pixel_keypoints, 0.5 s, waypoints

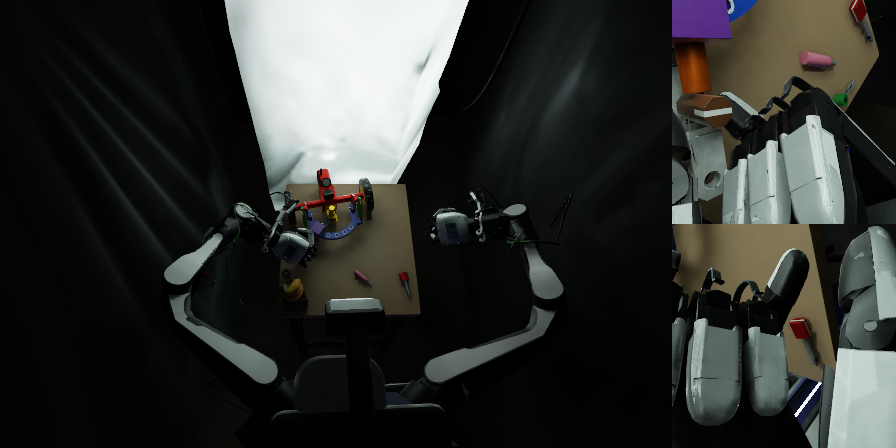R 335 14 1214, 0 49 87, 100 -3 2, 25, tips 49 95 61, 51 45 66, 27 74 -2, 39 71 -18, 48 69 -36. L -92 59 1225, 19 23 95, 80 53 -29, 14, tips 33 -98 63, 36 -46 71, 25 -74 9, 40 -72 -4, 57 -69 -15. Camera 1163, 1 -49 -87

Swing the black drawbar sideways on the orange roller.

R617476500599507500616506500i500501500r500500500l500500500 L475527491484537497478535492t500500500i500500500
